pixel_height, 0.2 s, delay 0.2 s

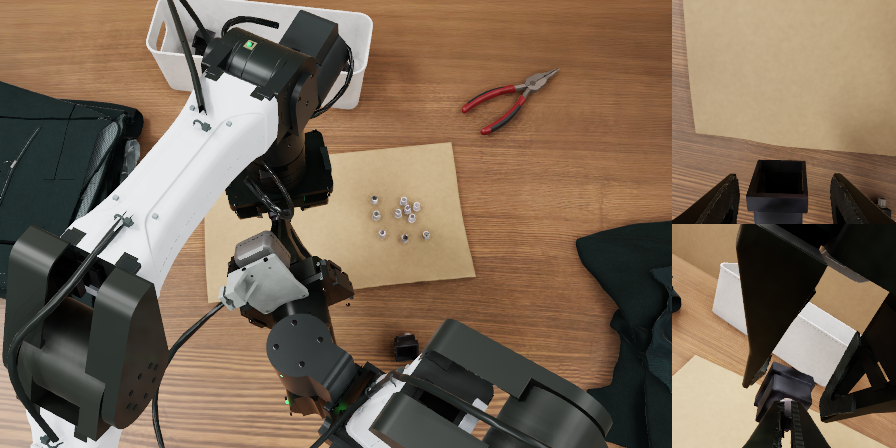R -71 777 353, -22 8 97, 87 -43 23, 7. L -74 774 381, -4 100 3, 98 3 21, 45. Camera 910, -2 91 42, 100 2 0

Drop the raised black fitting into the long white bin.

R283230132500500500493 L279206132501500499499
